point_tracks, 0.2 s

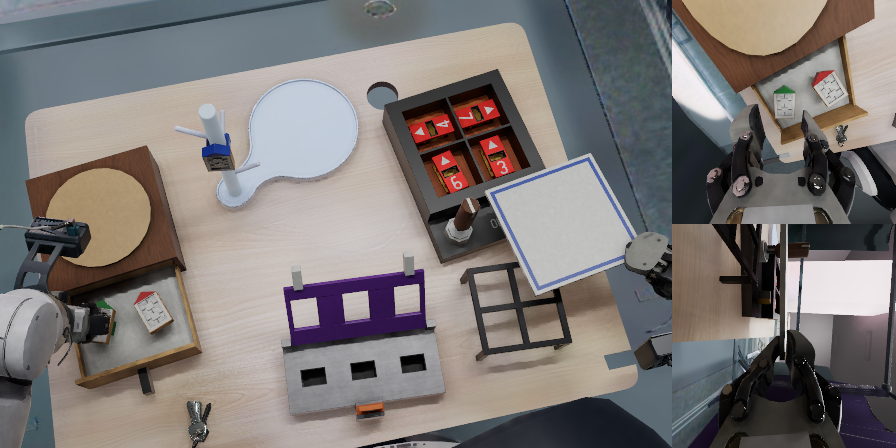R 389 34 964, -81 -51 28, -8 -39 -92, 6. L -323 119 945, 3 5 100, 99 11 -3, 51. Camera 1029, 0 -32 -95
0: (717.8, 298.5, 0.931)
1: (627.5, 253.1, 0.976)
2: (633.4, 246.1, 0.952)
10: (46.7, 324.0, 0.825)
11: (112.9, 319.3, 0.944)
12: (59.2, 313.1, 0.946)

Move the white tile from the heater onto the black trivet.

0: (720.7, 319.6, 0.923)
1: (631.3, 270.6, 0.962)
2: (636.2, 266.0, 0.944)
10: (50.7, 324.0, 0.829)
11: (115.8, 322.8, 0.947)
12: (63.4, 316.9, 0.950)
